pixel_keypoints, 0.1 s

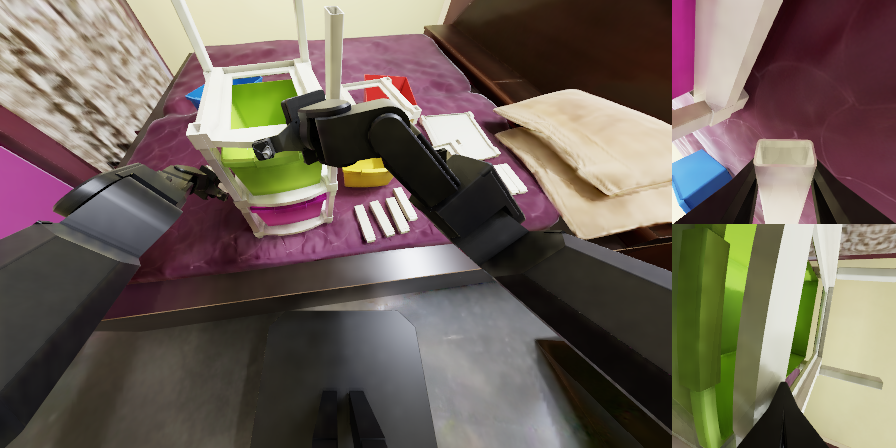R -83 -199 380, -52 -46 72, -20 -75 -63, 0. L -434 -149 728, 21 -9 97, -50 84 18, 38. Base. Camera 637, 0 -50 -87

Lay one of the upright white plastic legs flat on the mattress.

R488378552464376548461361550 L362439510389448503392441513 B500500500
